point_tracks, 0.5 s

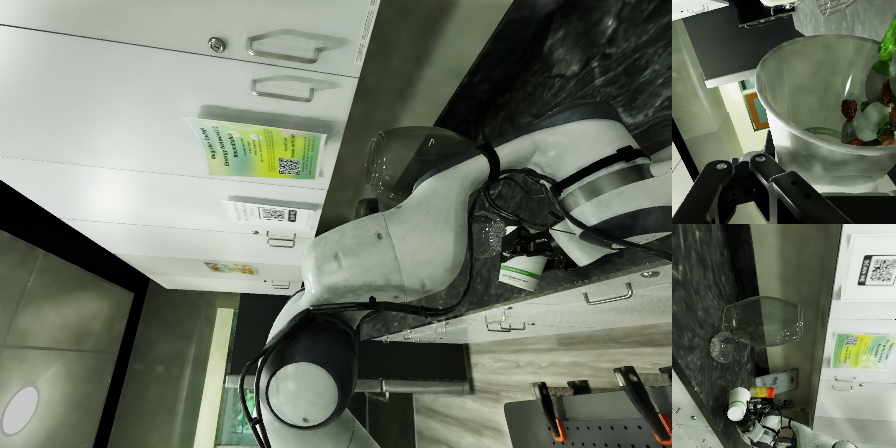R 362 77 635, -15 43 89, 95 30 1, 73. Camera 552, -99 -9 -13
0: (569.1, 239.3, 0.529)
1: (498.3, 256.2, 0.635)
2: (543.3, 270.4, 0.636)

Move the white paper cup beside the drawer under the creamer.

0: (578.1, 238.1, 0.502)
1: (500.6, 254.3, 0.606)
2: (546.5, 273.3, 0.608)
